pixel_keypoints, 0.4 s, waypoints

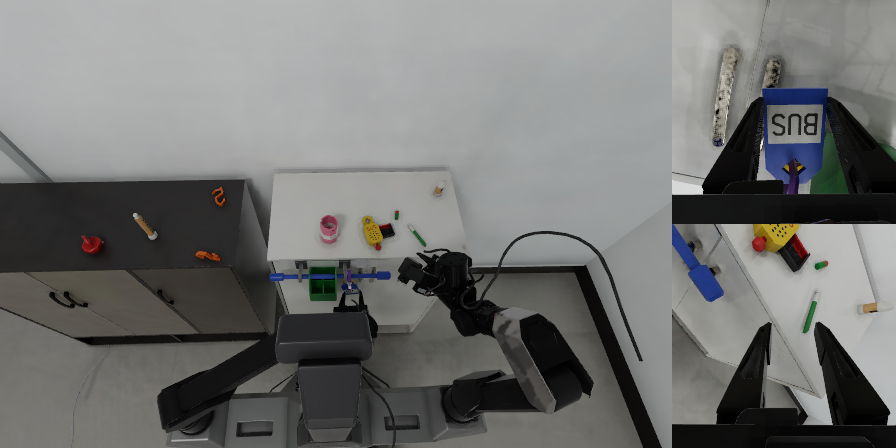R 209 98 942, -30 -36 88, 47 -86 -19, 36. L 52 224 1148, 8 -59 80, -97 14 20, 47. Camera 958, 1 -52 -86

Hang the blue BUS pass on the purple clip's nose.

R606591500574572501587541499 L514652500503607502530604498
